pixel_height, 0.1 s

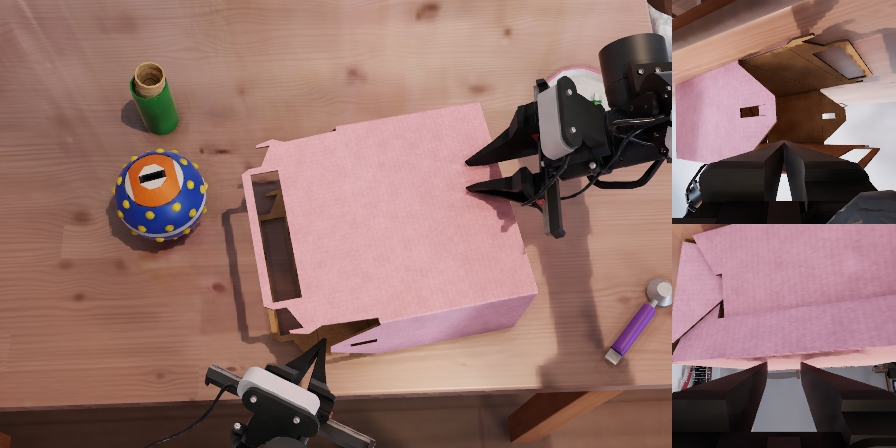R 151 750 372, -83 56 1, -4 -4 -100, 29. L -15 786 192, 37 38 85, -91 -5 42, 0. Camera 885, 0 92 39, 100 0 0

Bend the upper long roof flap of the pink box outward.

R485174126500502494501 L326326117503501493500
